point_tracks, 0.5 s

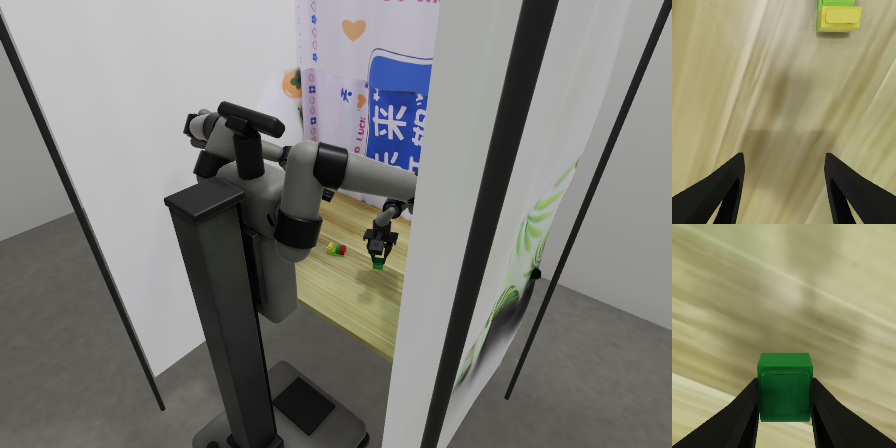R 138 116 1297, -3 91 42, -97 -13 22, 31. L -97 -26 1467, 17 84 52, -31 54 -78, 50. Camera 912, 0 -83 -56
0: (381.9, 226.1, 1.247)
1: (386.8, 261.3, 1.291)
2: (371.2, 258.8, 1.302)
10: (302.2, 187.5, 1.405)
11: (305.6, 222.0, 1.439)
12: (312.6, 211.7, 1.494)

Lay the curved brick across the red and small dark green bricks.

0: (365.8, 213.9, 1.284)
1: (371.0, 248.3, 1.328)
2: (357.6, 246.1, 1.341)
10: (289.2, 177.5, 1.428)
11: (292.7, 211.8, 1.462)
12: (300.5, 201.9, 1.518)
